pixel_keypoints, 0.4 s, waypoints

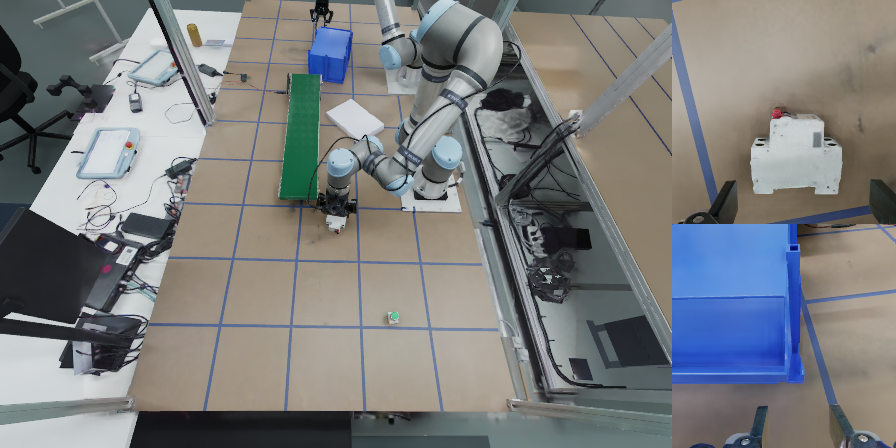R -93 -1154 1707, -11 97 21, -99 -12 5, 44. L 1 -39 1115, -4 48 88, -98 -18 5, 88. Camera 1035, 4 -48 -88

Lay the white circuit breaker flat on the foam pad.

R486175500489209500480208500 L502469526486489524514498523
